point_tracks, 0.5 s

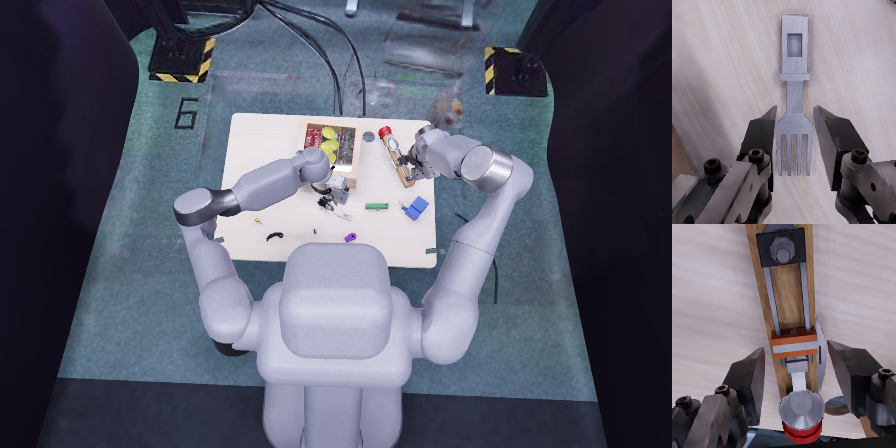R 248 -227 1439, -12 0 99, -93 34 -11, 45. L -6 -60 1413, 21 38 90, -42 87 -27, 25. Camera 1374, 0 -30 -95
0: (414.2, 156.3, 1.320)
1: (411.9, 159.1, 1.443)
2: (395.6, 164.8, 1.436)
10: (326.6, 192.2, 1.305)
11: (331.7, 212.7, 1.407)
12: (337.0, 202.1, 1.419)

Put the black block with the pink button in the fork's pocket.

0: (414.1, 156.1, 1.320)
1: (412.0, 158.8, 1.442)
2: (395.5, 164.7, 1.435)
10: (327.0, 192.9, 1.314)
11: (331.7, 213.8, 1.415)
12: (337.0, 203.2, 1.428)
